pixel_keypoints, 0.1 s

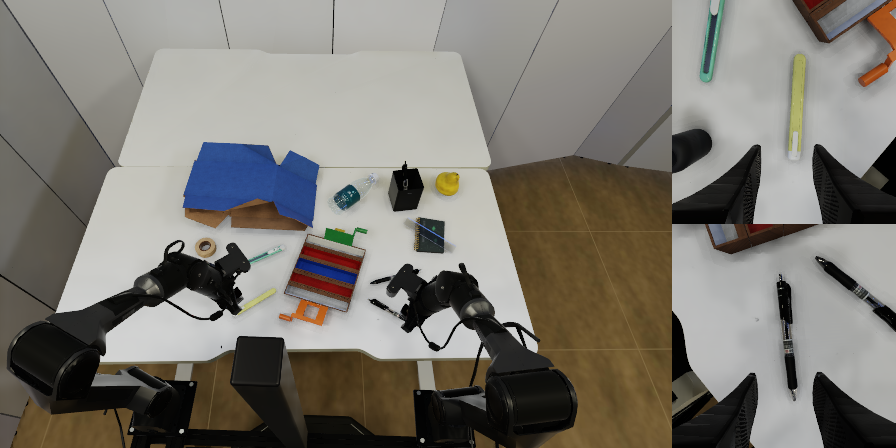R 170 198 954, -25 37 90, 59 -67 44, 37. L -241 162 960, 18 35 92, 63 68 -38, 35. Camera 997, 3 -54 -84

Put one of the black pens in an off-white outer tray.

R592607519564637517575612514 L382585517409616515399593513
